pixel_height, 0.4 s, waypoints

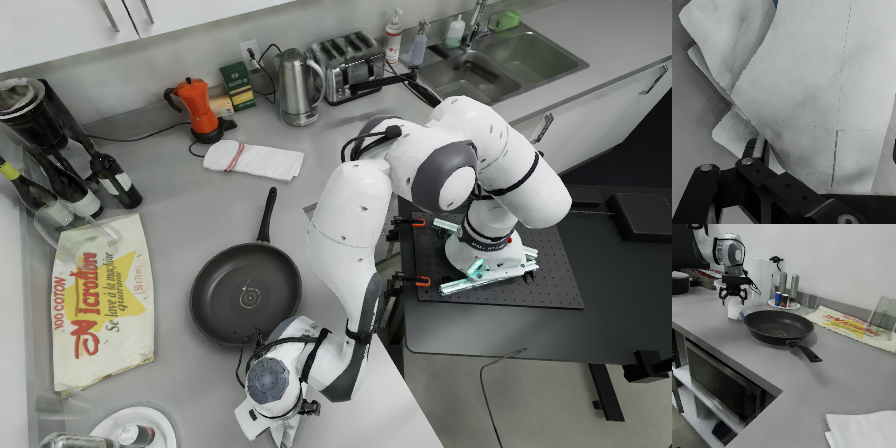R -108 955 108, 1 100 0, 99 -1 -14, 85. Camera 1218, 0 83 56, 100 0 0

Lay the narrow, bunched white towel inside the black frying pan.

R288412255501499501499
